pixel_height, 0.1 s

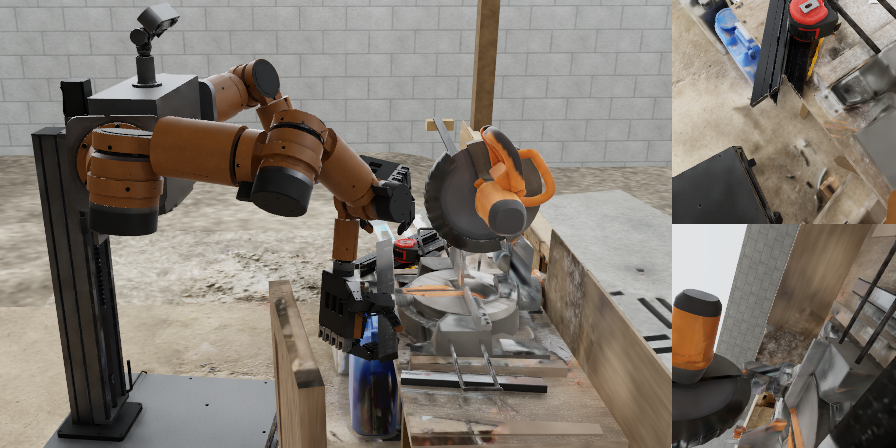R 128 763 1414, 95 25 18, 30 -89 -34, 13, tips -92 -82 140, -93 -107 139, -66 -120 136, -37 -90 43, -19 -109 35. L 123 692 1874, 3 100 0, 99 -3 14, 69, tips -96 71 152, -116 141 154, -92 160 152, -36 90 43, -19 109 35. Camera 902, 0 34 94, 100 0 0

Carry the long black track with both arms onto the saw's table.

R398335139500500500497t499500500i500500500m500500500r500500500l500500500 L384230198499501495499i499501500m499501500r500500500l500500501
